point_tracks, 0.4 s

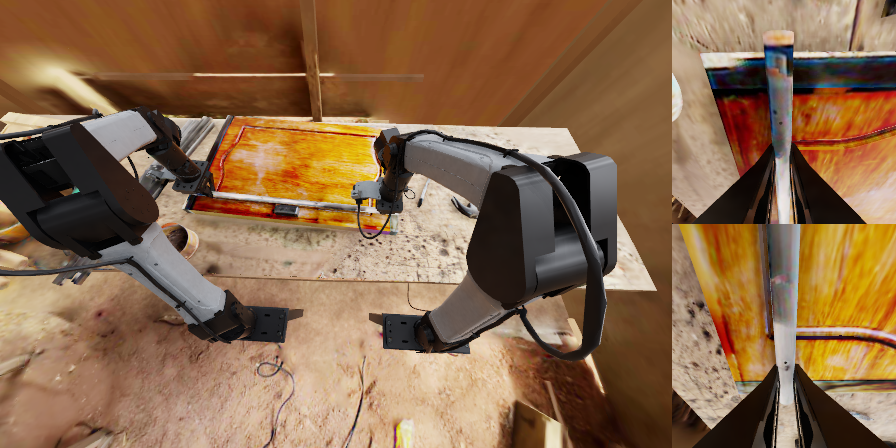R 144 -45 584, 1 40 92, 11 -91 40, 18. L -402 -101 608, -1 40 92, 11 -91 39, 18. Camera 568, 0 -40 -92
0: (393.4, 186.3, 0.474)
1: (383.1, 214.6, 0.577)
2: (383.3, 203.8, 0.592)
10: (182.0, 166.9, 0.498)
11: (211.8, 187.2, 0.615)
12: (207.4, 197.2, 0.601)

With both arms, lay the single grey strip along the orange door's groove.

0: (393.1, 186.5, 0.477)
1: (383.0, 212.3, 0.582)
2: (383.1, 206.6, 0.590)
10: (183.3, 168.1, 0.503)
11: (212.2, 190.5, 0.617)
12: (209.8, 195.8, 0.609)
